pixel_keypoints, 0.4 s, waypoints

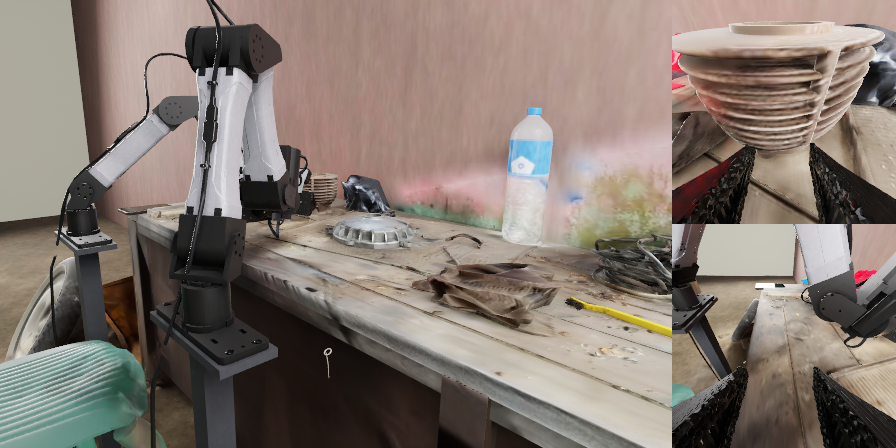R -201 -35 1007, -58 5 82, 80 -15 58, 58. L -88 -57 1346, 38 5 92, 91 13 -38, 49. Camera 292, 1 -97 -23

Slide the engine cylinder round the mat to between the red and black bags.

R434469500393480502424473498 L458449529487451529463451528
